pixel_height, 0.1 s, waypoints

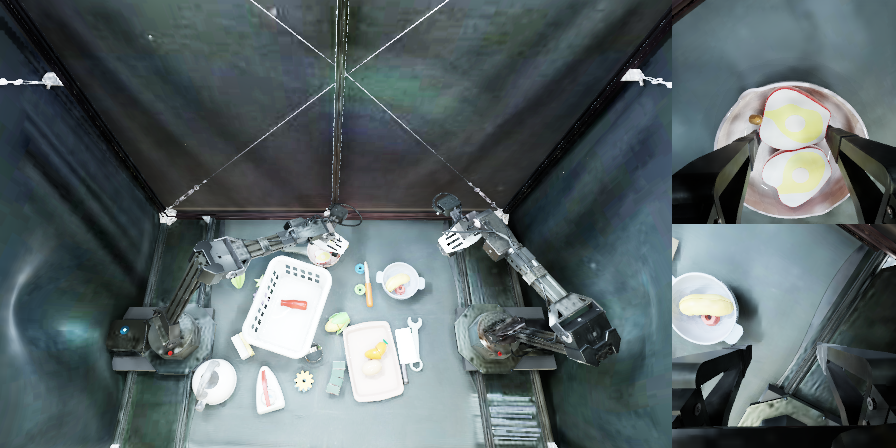R 360 1046 457, -7 99 13, 86 -1 51, 54. L -5 1222 526, 10 98 19, 87 0 -49, 50. Camera 1247, 2 89 45, 100 -2 0

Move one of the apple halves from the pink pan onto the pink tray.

R452247202500499500501 L328248078500511500459
